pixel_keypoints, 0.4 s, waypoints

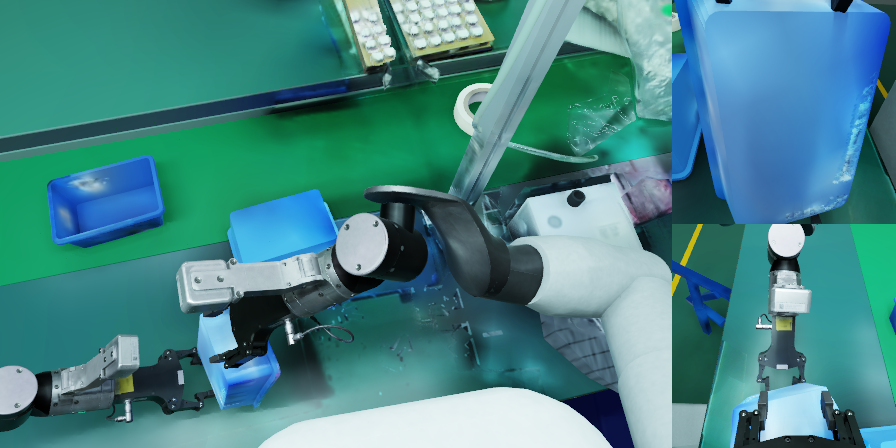R -144 135 599, -75 43 50, -24 -89 40, 51. L -204 238 753, 80 9 59, 25 85 -47, 44. Camera 833, 0 -44 -90

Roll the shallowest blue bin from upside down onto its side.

R453611502390702505382625502 L289739499373756500368698497
